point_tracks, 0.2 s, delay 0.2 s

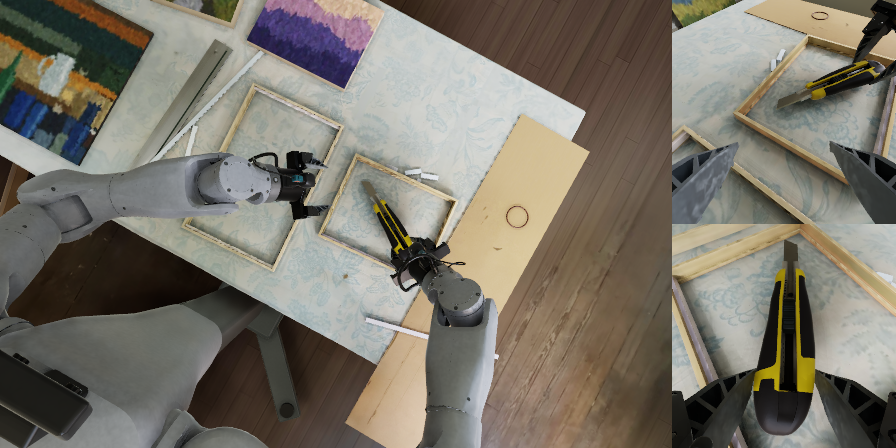R 158 51 931, -31 -44 84, 85 -52 4, 47. L -26 -83 882, 70 -5 72, 12 99 -4, 83. Camera 960, 0 -5 -100
0: (428.3, 272.7, 0.830)
1: (390.7, 252.7, 0.929)
2: (414.5, 237.9, 0.932)
10: (282.4, 186.3, 0.796)
11: (327.4, 209.6, 0.879)
12: (321.9, 164.6, 0.884)

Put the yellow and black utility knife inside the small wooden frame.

0: (427.0, 271.2, 0.843)
1: (397.7, 246.7, 0.943)
2: (405.5, 241.8, 0.944)
10: (314.3, 192.8, 0.793)
11: (352.7, 219.9, 0.880)
12: (351.9, 174.5, 0.884)
